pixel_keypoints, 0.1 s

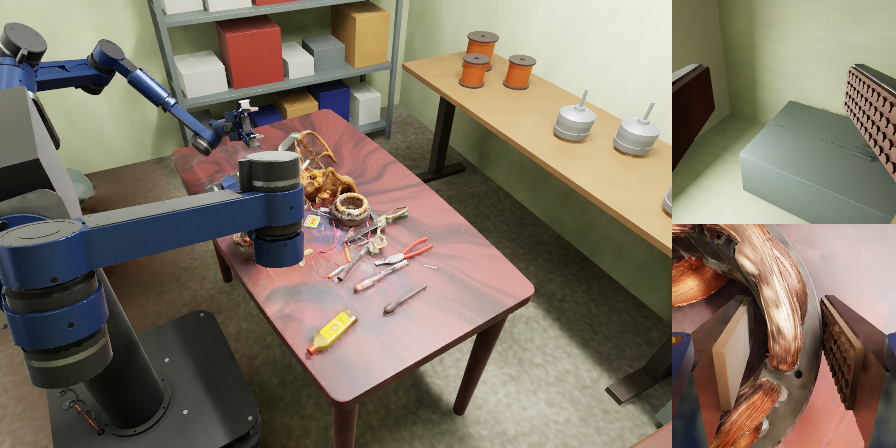R -183 38 1277, 1 41 91, 100 5 -4, 31. L -203 -257 1142, 52 14 -84, 17 95 26, 59. Camera 918, 0 -75 -66

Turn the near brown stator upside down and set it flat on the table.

R430495501433521500440522501 L406353502425376503418324501
